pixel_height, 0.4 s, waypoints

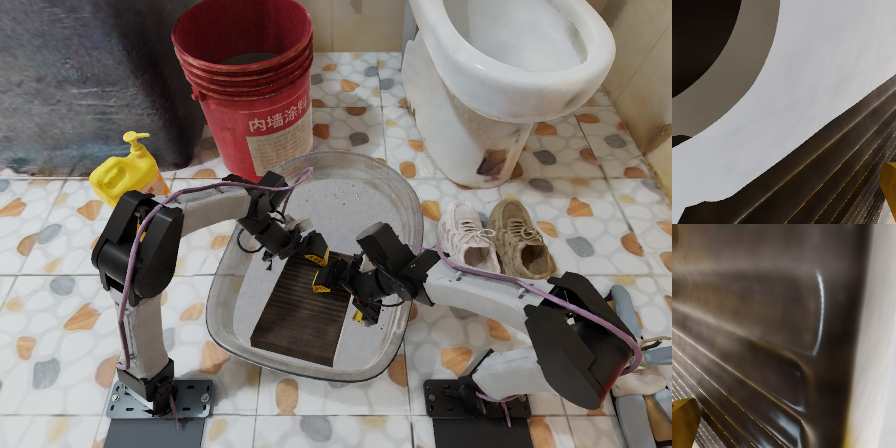R -10 765 329, -72 70 0, 65 67 -36, 85. L -68 785 414, 64 68 -35, 73 -68 1, 94. Camera 856, 0 83 56, 100 1 0

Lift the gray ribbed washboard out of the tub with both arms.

R332301094500500502499 L308269071500500499500
